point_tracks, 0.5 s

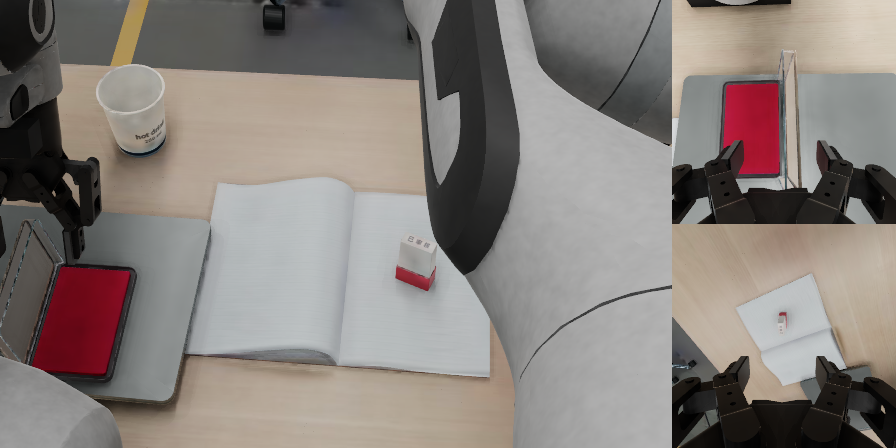R 137 -68 788, -19 40 90, -50 75 -44, 59. L -286 22 978, -1 88 48, -99 -6 10, 65. Camera 892, 0 -59 -81
0: (578.9, 48.1, 0.680)
1: (537.1, 98.5, 0.805)
2: (492.8, 172.4, 0.770)
10: (17.2, 130.0, 0.921)
11: (-8.7, 243.8, 0.982)
12: (78.2, 249.9, 0.974)

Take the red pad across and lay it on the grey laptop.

0: (579.1, 47.9, 0.680)
1: (537.3, 98.4, 0.805)
2: (493.0, 172.3, 0.770)
10: (92.3, 161.5, 0.910)
11: (62.4, 274.6, 0.972)
12: (151.8, 279.5, 0.964)
